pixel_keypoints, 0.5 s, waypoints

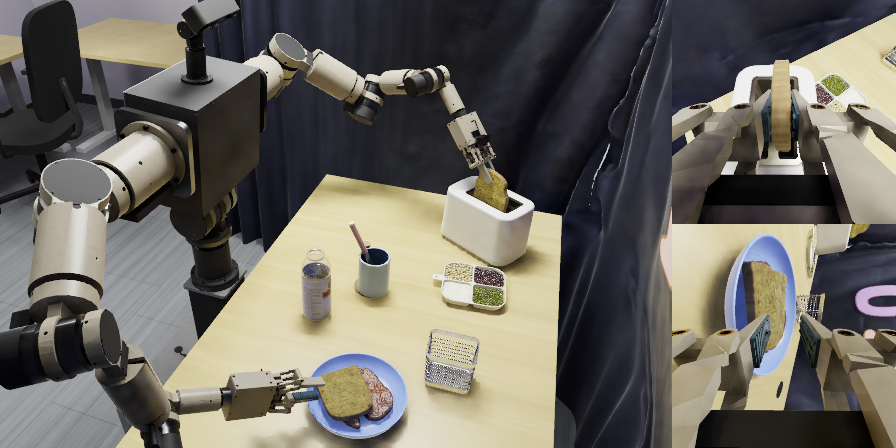R -44 332 1090, 85 7 52, 33 -85 -41, 29. L 425 -130 1490, 43 90 -5, -78 35 -51, 14. Camera 968, 0 -83 -56

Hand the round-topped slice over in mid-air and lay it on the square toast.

R424753500475760501483730499 L637342478654403479660399477
